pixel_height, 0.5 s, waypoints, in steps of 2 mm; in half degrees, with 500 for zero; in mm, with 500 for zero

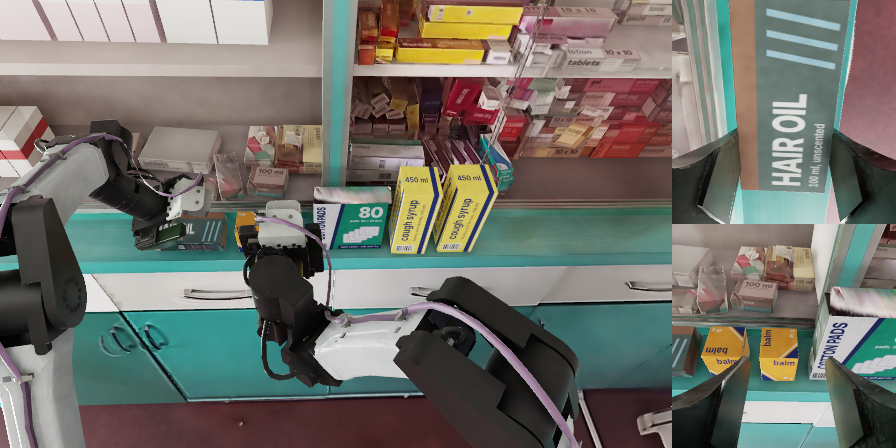R -62 552 429, -4 1 100, 100 -5 4, 61. L -282 647 502, 49 84 23, 6 23 -97, 65. Camera 1591, 2 78 63, 100 -3 0

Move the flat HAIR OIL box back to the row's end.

R287231519500500500501 L179233466499500500496
